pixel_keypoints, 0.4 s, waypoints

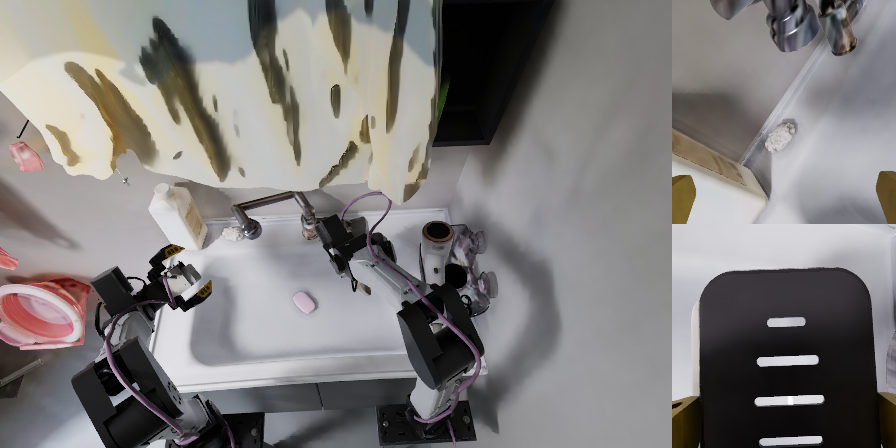R 85 85 979, 35 3 94, 91 -26 -33, 83. L -336 103 929, 51 -49 71, 60 79 12, 94. Camera 985, -1 -54 -84

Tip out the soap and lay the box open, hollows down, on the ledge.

R538499529520506518551501549 L316612500375595500342536500
